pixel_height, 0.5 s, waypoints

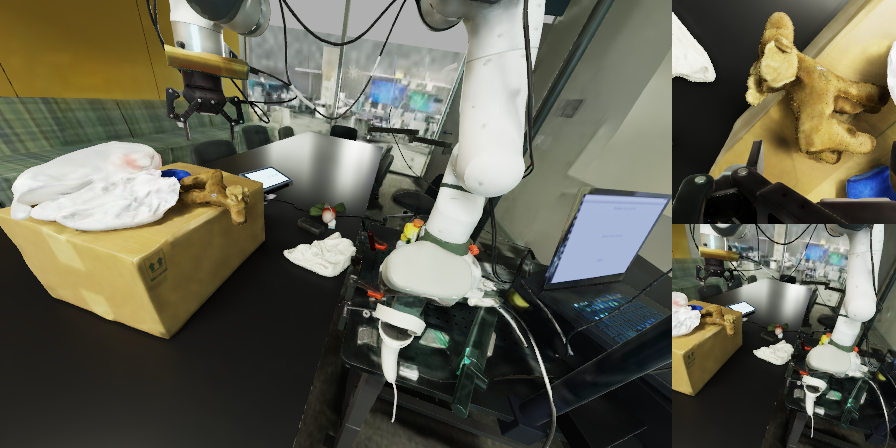R -288 147 553, 1 100 -1, -87 0 -49, 90. Camera 576, 8 52 85, 99 -15 0

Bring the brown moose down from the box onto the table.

R208144421501502501500
